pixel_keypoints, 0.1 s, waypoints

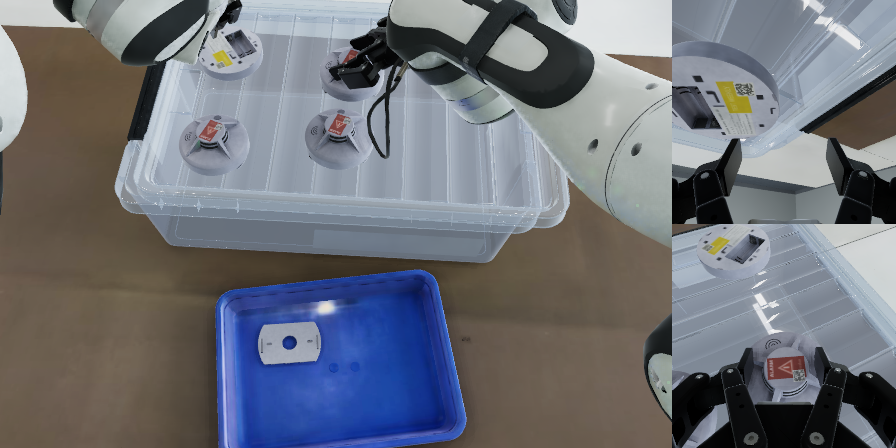R 16 -241 931, -65 1 76, 50 -75 43, 61. L -214 -265 919, -25 6 97, -86 44 -25, 72. Camera 910, -1 -50 -87

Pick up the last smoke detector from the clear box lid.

R573225497499277498525227496 L381189511349253510403220509
